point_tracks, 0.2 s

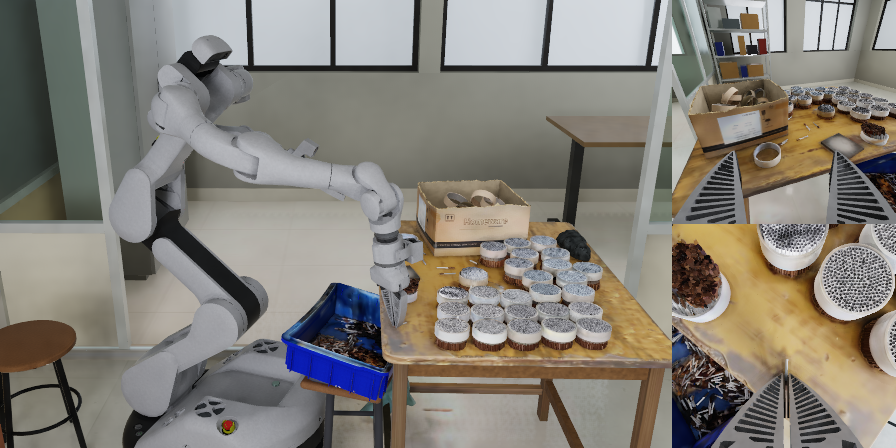R 154 246 1739, 13 90 42, 58 27 -76, 3. L 40 -106 2213, 88 46 -15, -33 34 -88, 119. Camera 843, 0 -94 -34
0: (392.4, 280.5, 1.688)
1: (394.1, 319.7, 1.748)
2: (400.1, 323.2, 1.730)
10: (315.8, 174.5, 2.231)
11: (341.5, 197.7, 2.151)
12: (354.9, 184.9, 2.274)

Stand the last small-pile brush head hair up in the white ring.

0: (392.5, 280.4, 1.688)
1: (394.5, 319.9, 1.747)
2: (399.7, 322.9, 1.731)
